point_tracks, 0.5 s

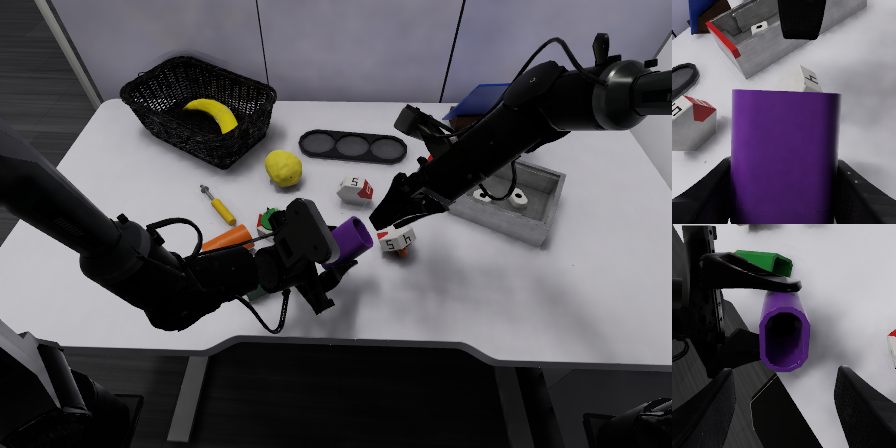R 71 -8 517, -69 54 47, 54 -4 84, 55. L 3 36 563, 69 -17 70, 47 84 -27, 50. Camera 536, -1 -63 -77
0: (467.9, 161.1, 0.460)
1: (377.0, 218.9, 0.485)
2: (401.6, 217.0, 0.549)
10: (269.7, 269.7, 0.479)
11: (349.8, 270.3, 0.553)
12: (326.6, 228.3, 0.572)

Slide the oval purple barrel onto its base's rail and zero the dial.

0: (436.9, 178.8, 0.480)
1: (350.1, 232.2, 0.505)
2: (377.1, 229.4, 0.569)
10: (269.7, 269.7, 0.479)
11: (342.8, 257.6, 0.559)
12: (333.3, 240.4, 0.567)
